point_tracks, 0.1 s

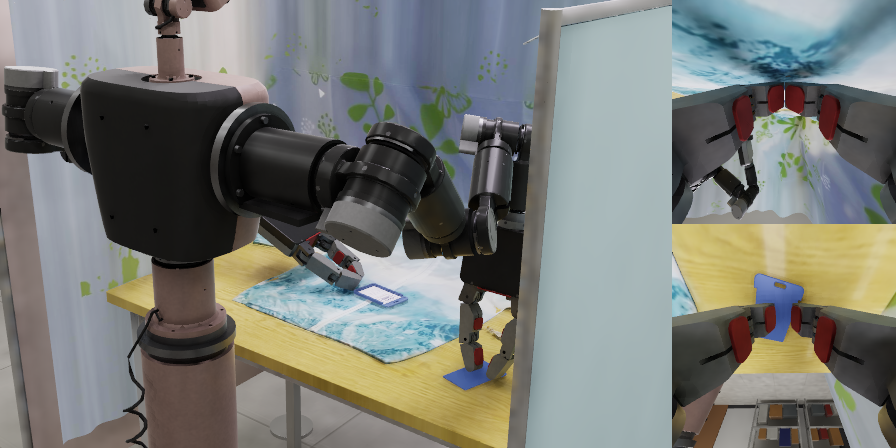R 266 264 1500, -15 98 14, 76 20 -62, 29. L 53 133 1862, 76 60 -23, 47 -28 84, 3. Camera 752, 0 -95 -33
0: (496.0, 306.4, 1.484)
1: (472.7, 366.8, 1.515)
2: (496.2, 375.2, 1.485)
10: (318.9, 250.6, 1.889)
11: (362.2, 281.7, 1.872)
12: (357.5, 285.3, 1.852)

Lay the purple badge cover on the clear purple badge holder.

0: (497.4, 306.3, 1.483)
1: (474.3, 366.6, 1.515)
2: (496.7, 374.8, 1.486)
10: (318.9, 250.6, 1.889)
11: (362.1, 281.8, 1.872)
12: (357.5, 285.3, 1.852)
